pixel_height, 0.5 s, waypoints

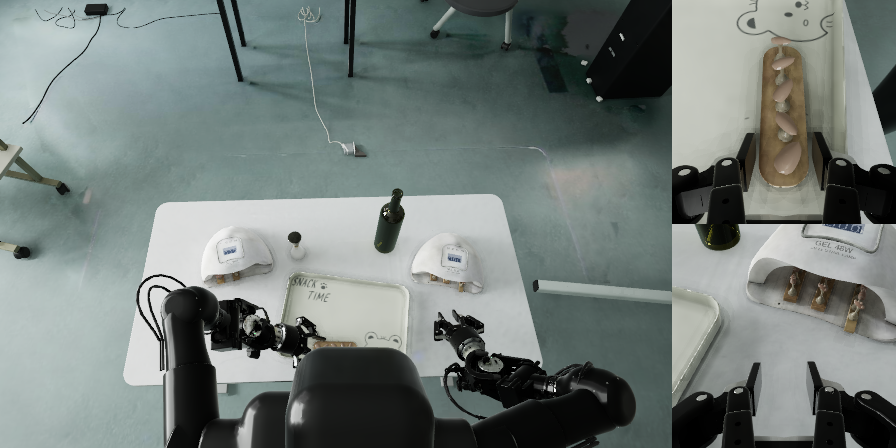R 314 1162 321, -12 68 72, 99 0 16, 39. L -45 1215 245, 69 72 -3, -3 -1 -100, 45. Camera 1235, 0 88 47, 100 0 0

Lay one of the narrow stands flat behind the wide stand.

R447316074500500500501 L307343054499495500501
